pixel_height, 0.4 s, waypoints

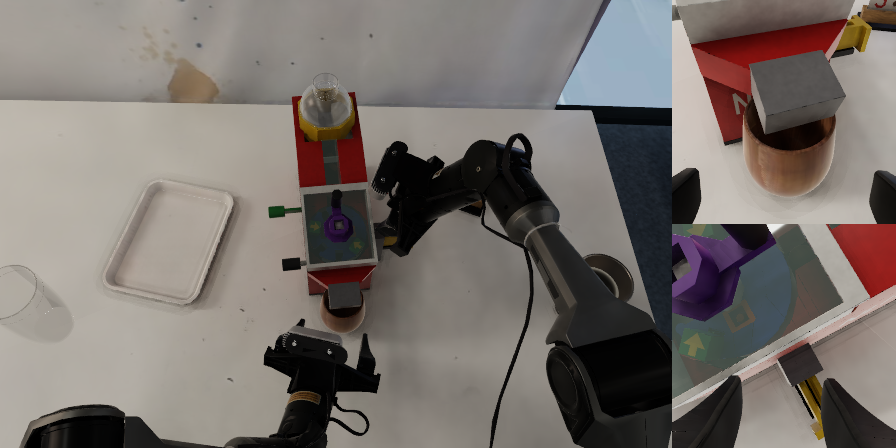R 92 675 407, -46 86 21, 39 -2 92, 41. L 3 761 246, 21 50 84, 97 0 -24, 92. Camera 854, 1 86 50, 100 -1 0

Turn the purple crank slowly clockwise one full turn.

R358193271521531498501 L332336093500500500501
